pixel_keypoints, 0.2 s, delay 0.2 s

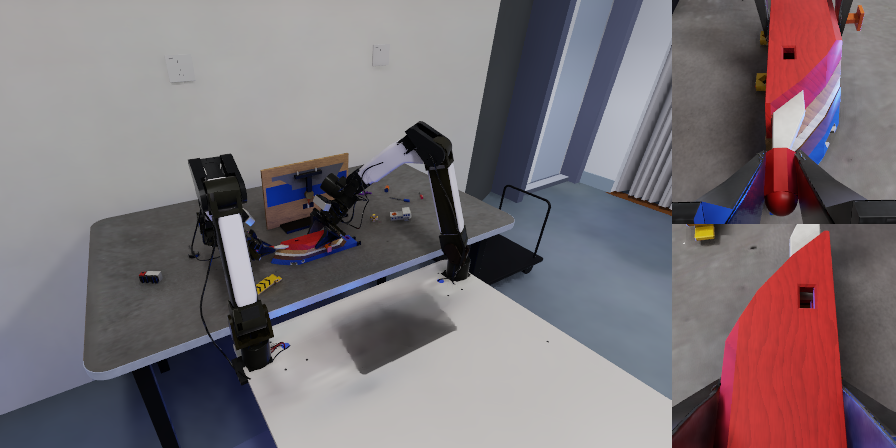R -70 54 1154, -61 79 5, -51 -43 75, 54. L -194 74 1105, 74 22 64, 51 43 -74, 15. Camera 666, 0 -87 -49

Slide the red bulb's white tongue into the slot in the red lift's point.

R500481498479531510474523484 L402523503440537505437532499
